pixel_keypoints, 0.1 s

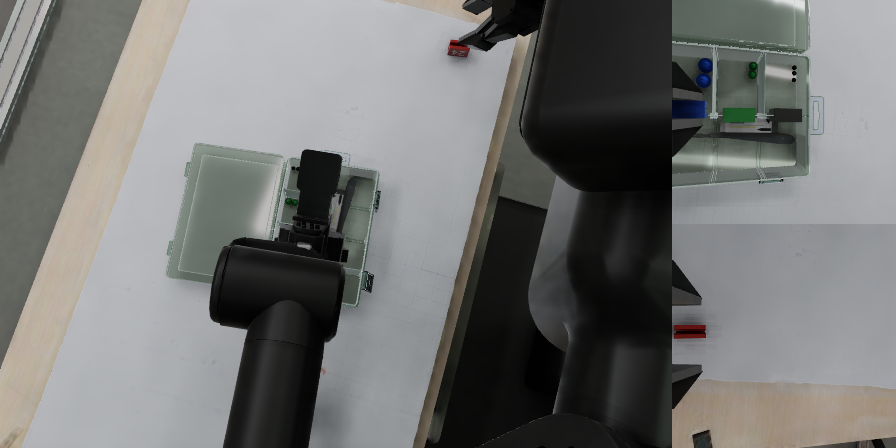R 193 -283 1113, -49 13 86, 15 -96 23, 47. L -27 21 1052, 5 -13 99, 99 16 -3, 14. Camera 1103, 0 -23 -97

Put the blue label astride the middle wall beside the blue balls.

R695155500633237500638169500 L475551495493533496473528496
